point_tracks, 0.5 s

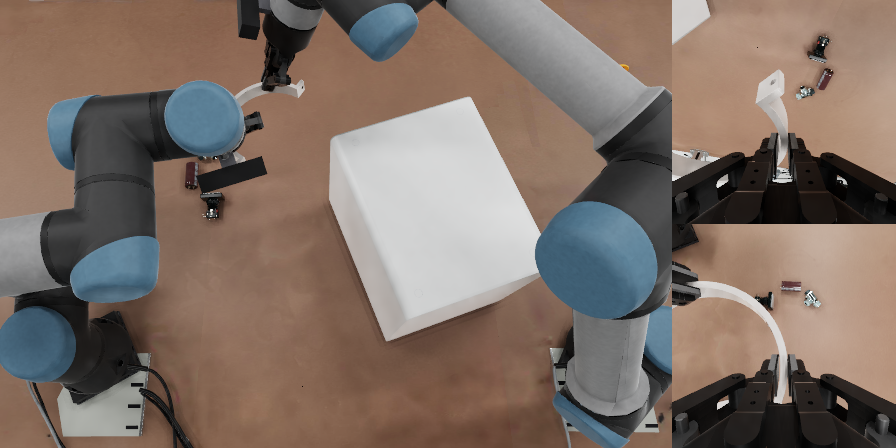R -114 -249 802, -36 37 86, -11 -93 35, 8. L -182 -147 764, -16 -13 98, -94 31 -12, 9. Camera 1029, 0 -36 -93
0: (288.2, 27.8, 0.699)
1: (269.9, 85.8, 0.797)
2: (268.8, 72.2, 0.807)
10: (218.3, 129.1, 0.647)
11: (215.6, 136.8, 0.763)
12: (233.1, 131.7, 0.766)

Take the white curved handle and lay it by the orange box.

0: (288.3, 27.6, 0.699)
1: (269.8, 83.7, 0.799)
2: (269.1, 74.1, 0.806)
10: (218.2, 129.2, 0.645)
11: (205.0, 140.0, 0.759)
12: (243.5, 128.7, 0.766)
